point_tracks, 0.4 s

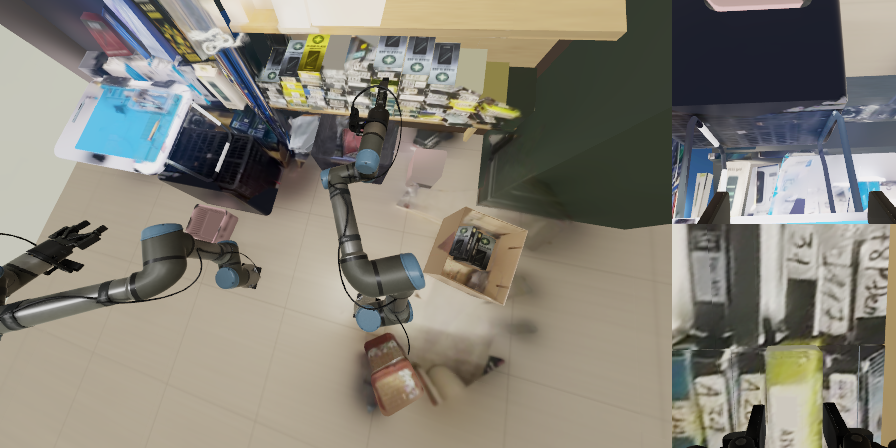R 172 -486 665, 22 -96 17, -14 -20 -97, 40. L -963 0 758, 25 -68 68, -97 -21 15, 87. Camera 1184, -13 -20 -97
0: (378.5, 116.0, 0.645)
1: (383.7, 94.1, 0.695)
2: (385.7, 78.6, 0.636)
10: (59.8, 246.9, 0.676)
11: (87.0, 221.3, 0.766)
12: (107.7, 227.0, 0.750)

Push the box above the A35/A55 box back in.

0: (378.7, 115.7, 0.646)
1: (383.9, 93.8, 0.696)
2: (385.8, 78.3, 0.637)
